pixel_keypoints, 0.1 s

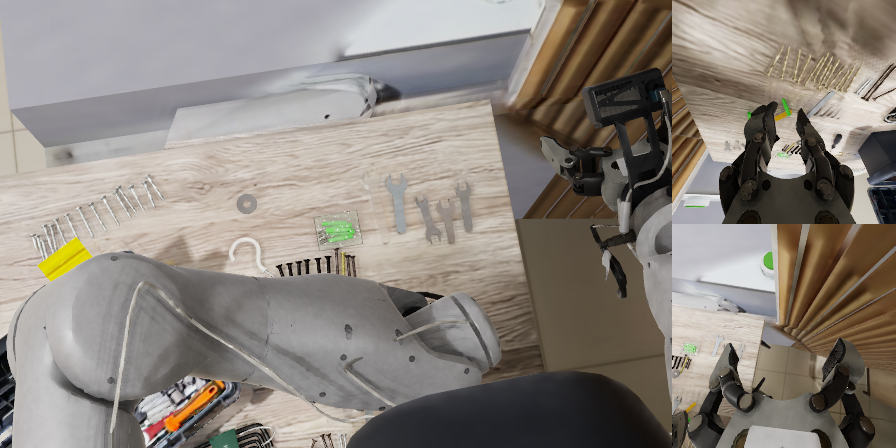R 268 -104 1115, -22 -65 73, 96 -29 3, 121. L 83 164 1203, 0 22 98, -87 49 -11, 24. Camera 1244, 0 -21 -98

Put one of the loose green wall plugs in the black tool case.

L583709506557740505594707506
